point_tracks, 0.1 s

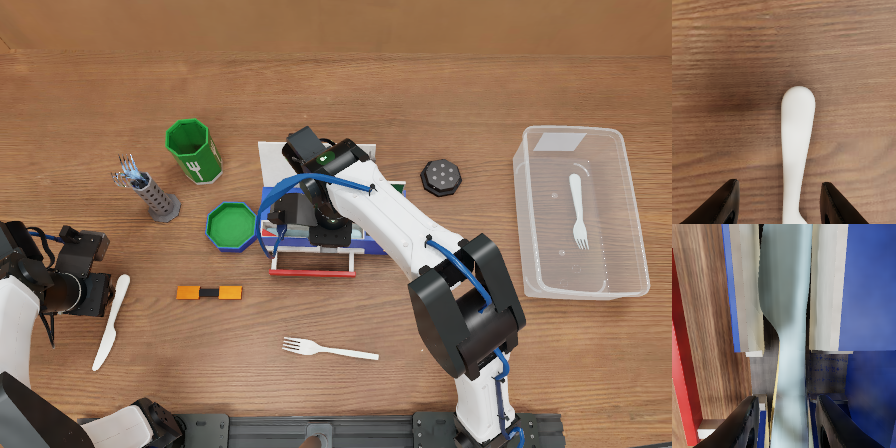R -14 14 836, -5 35 93, 3 -93 35, 29. L -406 118 811, 1 15 99, 99 11 -3, 40. Camera 861, -1 -35 -94
0: (331.2, 205.8, 0.723)
1: (327.6, 245.3, 0.827)
2: (328.6, 219.2, 0.844)
10: (57.3, 291.9, 0.693)
11: (116.1, 294.8, 0.810)
12: (81.9, 290.8, 0.812)

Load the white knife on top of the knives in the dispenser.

0: (331.2, 200.3, 0.686)
1: (326.7, 240.9, 0.791)
2: (327.9, 213.0, 0.808)
10: (69.0, 300.0, 0.715)
11: (125.6, 304.1, 0.831)
12: (92.6, 300.3, 0.834)
